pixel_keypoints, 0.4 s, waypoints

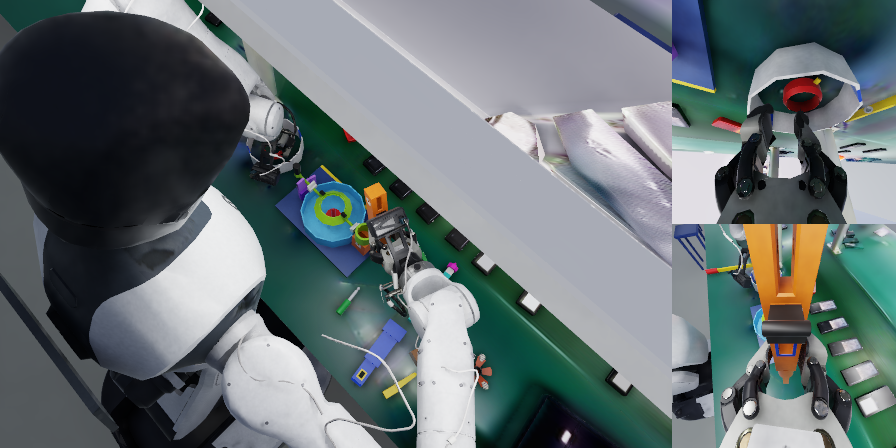R 90 8 939, -38 -59 71, 90 -41 14, 35. L -149 -213 1220, 8 10 99, -95 -29 11, 27. Camera 1131, 0 -35 -94

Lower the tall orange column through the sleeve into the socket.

R575542519533487493541480489 L435362500438380500452385500
